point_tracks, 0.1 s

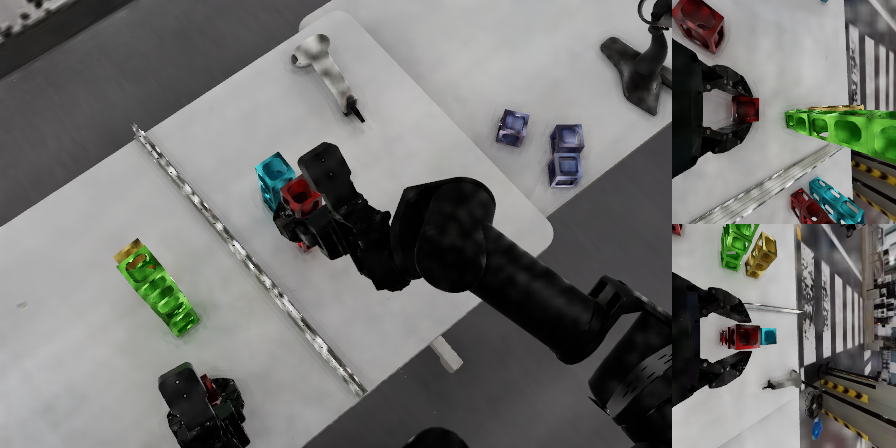R -49 -37 1096, -42 -28 87, 81 -55 21, 57. L -204 262 1124, -29 -17 94, 87 -46 18, 44. Camera 1167, 0 -36 -93
0: (336.7, 220.8, 0.992)
1: (281.1, 212.9, 1.087)
2: (323.8, 184.5, 1.104)
10: (211.8, 431.1, 1.011)
11: (220.5, 386.1, 1.130)
12: (182.4, 407.4, 1.119)

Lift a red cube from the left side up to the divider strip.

0: (337.0, 220.6, 0.991)
1: (278.2, 214.6, 1.085)
2: (327.0, 182.2, 1.104)
10: (212.4, 431.5, 1.011)
11: (208.5, 393.9, 1.126)
12: (196.5, 400.4, 1.123)
